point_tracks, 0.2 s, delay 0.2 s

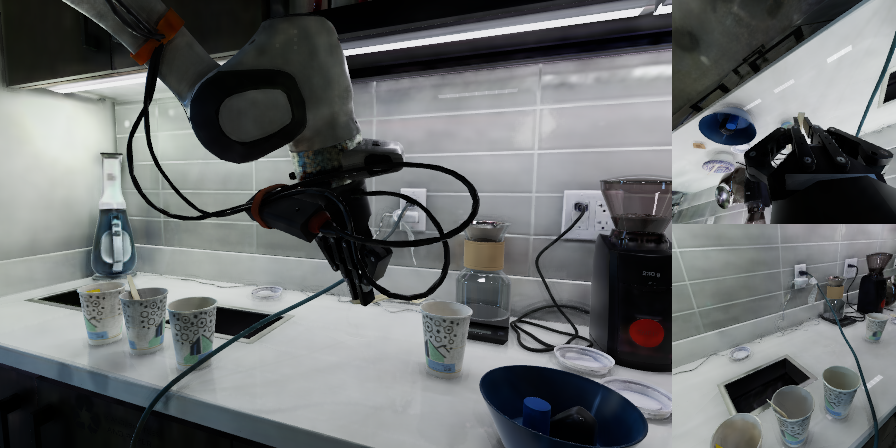R 36 96 524, 23 89 38, -61 -17 77, 11. Camera 327, 0 -99 -10
0: (342.6, 215.0, 0.478)
1: (369.6, 296.3, 0.512)
2: (354.7, 289.3, 0.536)

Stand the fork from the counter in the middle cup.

0: (317.9, 164.3, 0.511)
1: (323.0, 249.2, 0.538)
2: (318.3, 244.7, 0.555)
